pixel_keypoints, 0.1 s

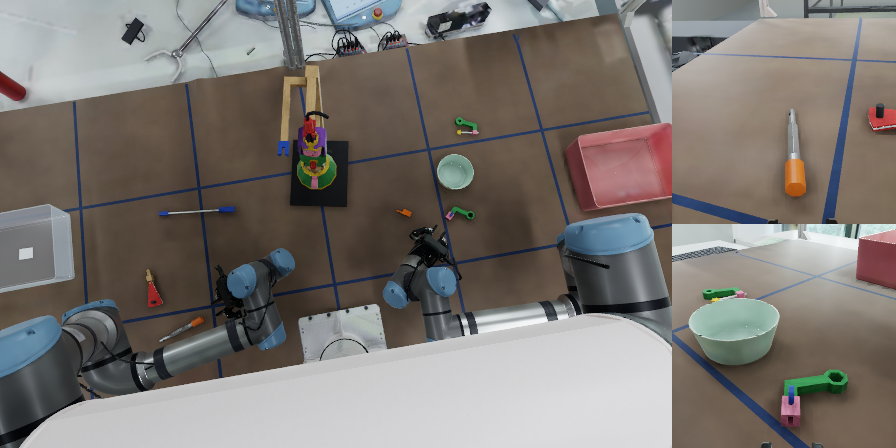R 328 24 1311, 54 -56 63, 78 62 -12, 29. L -365 259 1270, -72 51 47, -45 -86 24, 34. Camera 1347, -1 -18 -98

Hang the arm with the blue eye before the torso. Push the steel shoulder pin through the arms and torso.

R587545500595503501609519500 L405600503380616500385635501
